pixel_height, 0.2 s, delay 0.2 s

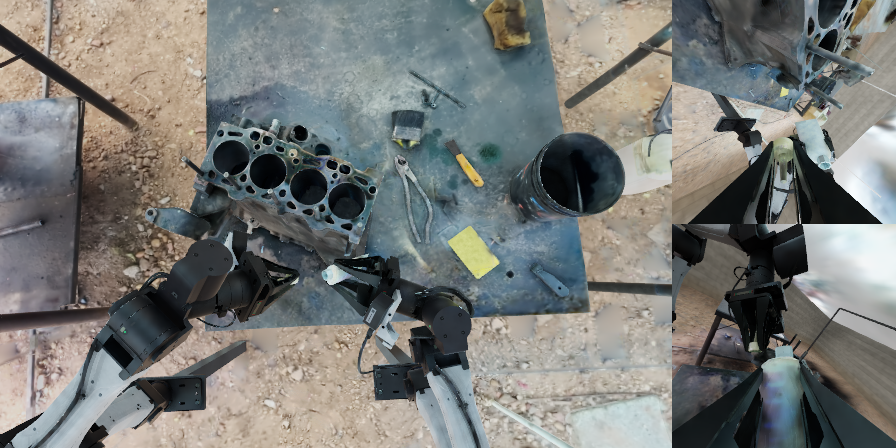R 1 635 26, -94 -12 32, 33 -56 76, 35. L -83 653 19, 73 66 18, 43 -65 62, 20. Camera 981, 0 99 17, 100 0 0

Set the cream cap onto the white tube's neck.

R338274346500500500490 L295282388504505476490
